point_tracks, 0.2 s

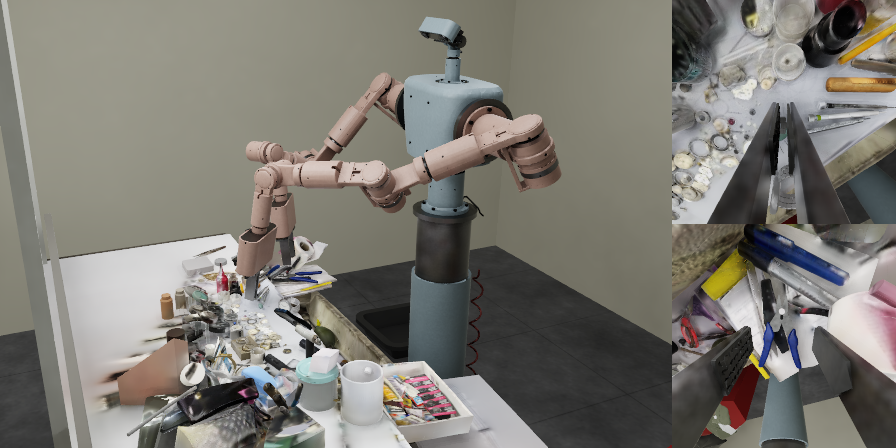R -143 100 2116, 11 94 32, 12 -33 94, 58. L -223 184 1820, -16 91 38, 32 -32 89, 6. Camera 908, 0 -94 -34
0: (283.8, 219.6, 2.078)
1: (286.5, 261.7, 2.080)
2: (291.2, 252.1, 2.153)
10: (256.2, 253.4, 1.774)
11: (253.0, 292.4, 1.831)
12: (248.8, 296.4, 1.808)

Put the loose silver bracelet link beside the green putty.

10: (253.9, 256.9, 1.776)
11: (249.4, 296.5, 1.828)
12: (246.7, 299.7, 1.810)
